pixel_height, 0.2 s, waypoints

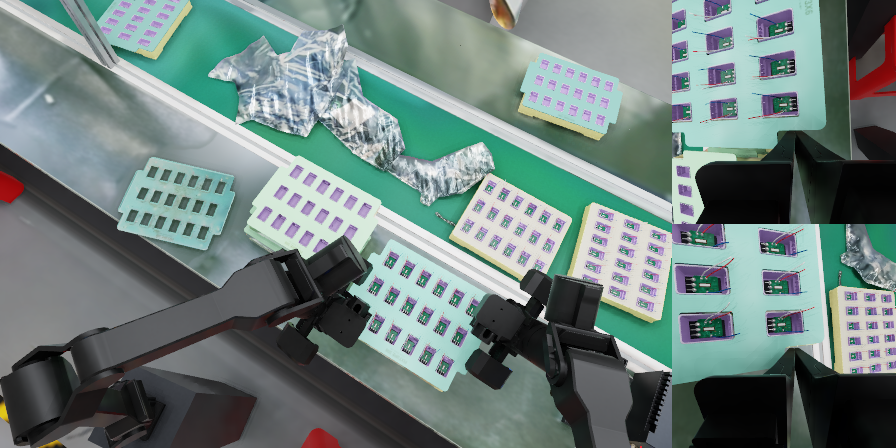R 276 726 138, -15 87 47, 56 -31 77, 0. L 22 726 147, 41 91 6, -56 30 -77, 0. Camera 855, 2 92 39, 100 -2 0

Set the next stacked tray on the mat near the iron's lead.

R491322124500497501500 L350316128500501496500
